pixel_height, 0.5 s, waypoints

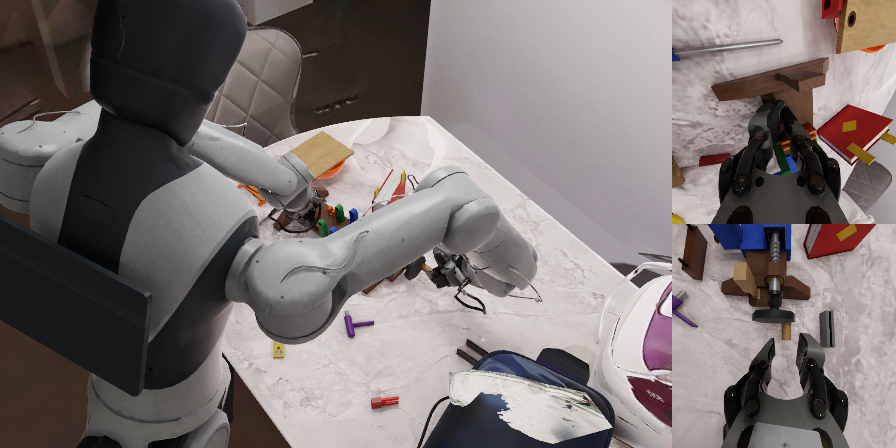R 208 1333 1147, -44 70 56, 68 -14 72, 31. L -62 1353 1337, 16 86 48, 72 -44 54, 0. Camera 1398, 0 72 69, 100 0 0

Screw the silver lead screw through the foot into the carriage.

R432271055500500500501 L309216040498501500500
